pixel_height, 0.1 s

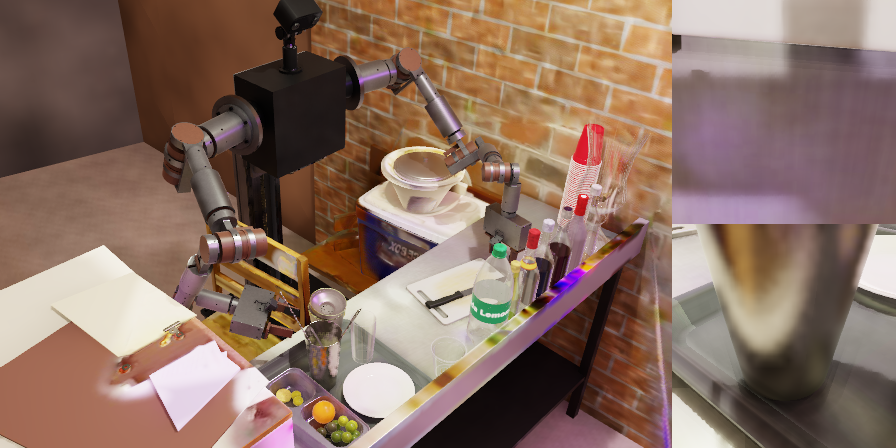R -118 1191 1288, 96 24 -13, -13 -1 -99, 72. L 510 1226 1626, 2 100 -3, -55 4 83, 72. Base. Camera 1283, 0 56 83, 100 0 0

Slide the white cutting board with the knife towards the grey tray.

R291322092500500500500 L500257042503507502500
